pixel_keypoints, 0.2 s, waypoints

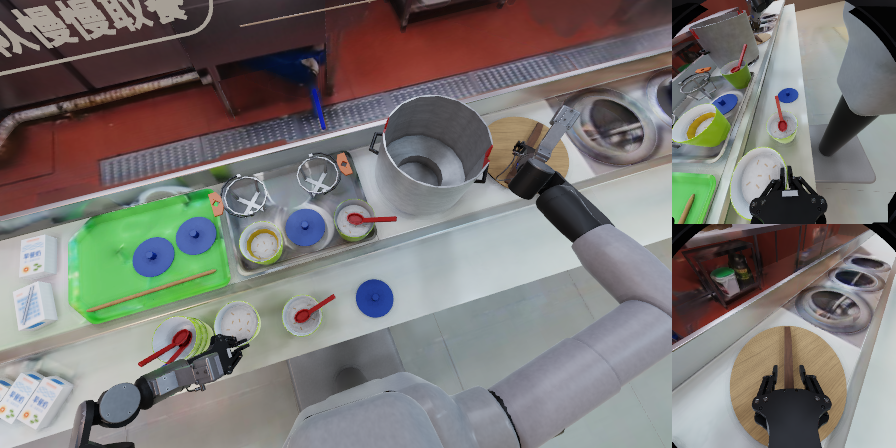R 554 -215 903, 46 -43 78, 82 53 -19, 40. L -220 285 752, 61 -11 79, 36 92 -15, 5. Camera 845, 0 -34 -94

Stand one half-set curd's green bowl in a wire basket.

R694405500682379501704397499 L353706431406672442402661440
